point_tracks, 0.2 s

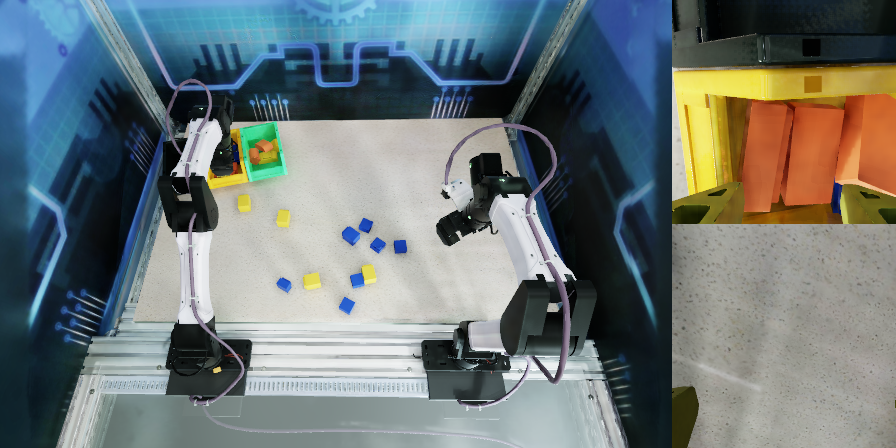R 310 6 897, 4 26 96, 88 -47 9, 88. L -343 -180 1108, -25 30 92, -19 -95 26, 40. Camera 943, -3 -49 -87
0: (480.3, 212.1, 0.782)
1: (444.6, 236.9, 0.892)
2: (482.1, 216.2, 0.902)
10: (220.4, 144.0, 0.997)
11: (220.8, 155.1, 1.116)
12: (223.1, 173.3, 1.100)

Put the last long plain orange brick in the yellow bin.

0: (480.3, 212.1, 0.782)
1: (444.4, 236.9, 0.892)
2: (482.1, 216.2, 0.902)
10: (208.3, 138.4, 0.925)
11: (214.3, 144.2, 1.047)
12: (213.0, 166.7, 1.035)
